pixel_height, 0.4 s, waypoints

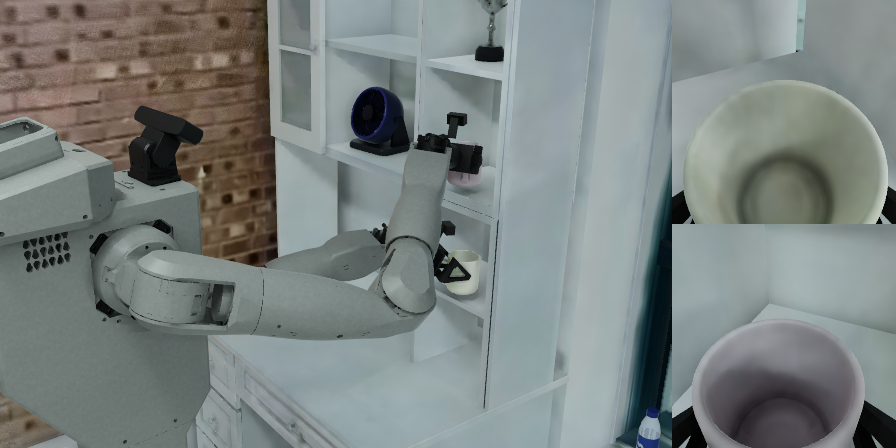R 313 516 1875, 49 31 81, 86 0 -52, 80. L 317 806 1863, 87 45 19, 21 0 -98, 82. Base. Camera 1133, 0 34 94, 100 0 0

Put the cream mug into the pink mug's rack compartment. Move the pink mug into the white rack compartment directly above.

R472162607501500500476 L470269324500500498474 B500500500
